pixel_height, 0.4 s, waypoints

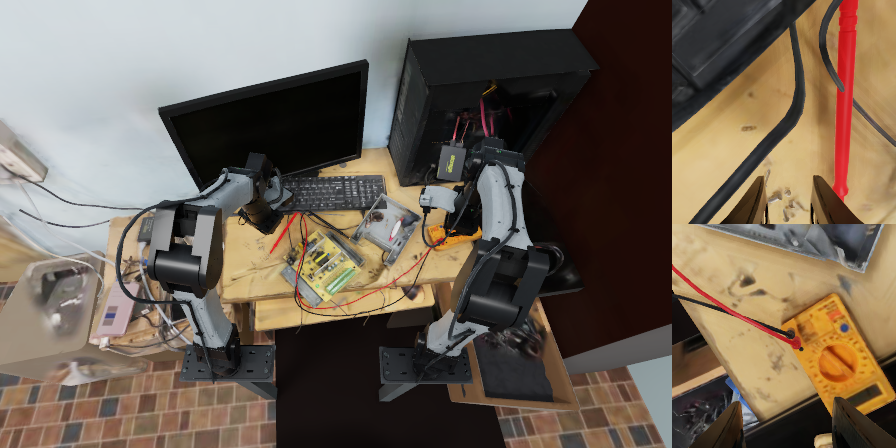R 287 732 434, -7 99 8, 29 -6 96, 44. L -171 844 489, 8 99 12, 82 0 -57, 24. Camera 893, 1 86 51, 100 -2 0

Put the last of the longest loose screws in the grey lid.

R451225161500500500499 L262231040486507511501
